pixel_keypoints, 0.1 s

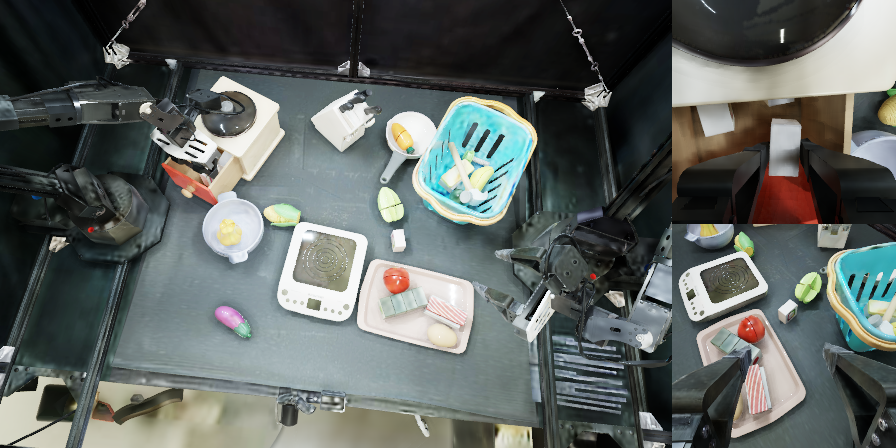R 254 77 709, -67 -34 66, 64 -70 30, 60. L -267 -108 897, 25 38 89, 83 39 -40, 21. Camera 877, 2 -36 -93

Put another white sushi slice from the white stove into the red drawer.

R727620500639599499667541501 L341384518375435520368430510
